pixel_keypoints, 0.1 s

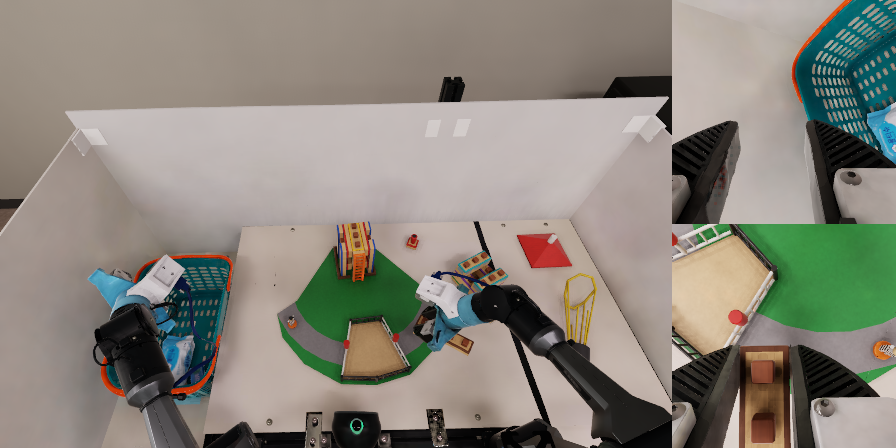R 204 229 808, -37 39 84, 55 -64 54, 31. L -403 129 702, -46 -11 88, 61 68 40, 43. Camera 905, -1 -63 -78

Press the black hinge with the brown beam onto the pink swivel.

R636628482596641499600631478 L299623501316610502288580499
